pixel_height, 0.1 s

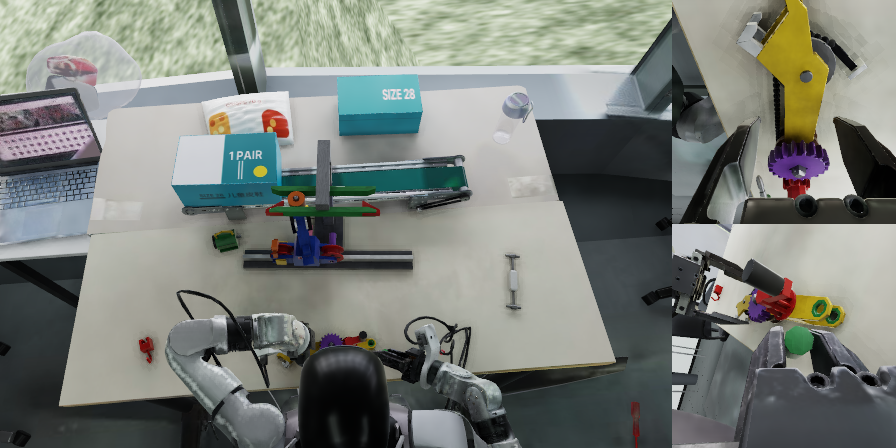R 75 1014 197, -84 38 38, 51 78 36, 17. L -74 1029 218, 25 97 2, -6 0 100, 51. Camera 1063, -1 90 45, 100 2 0

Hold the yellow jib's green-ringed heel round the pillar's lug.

R380356049500500500483 L310348030500499500495
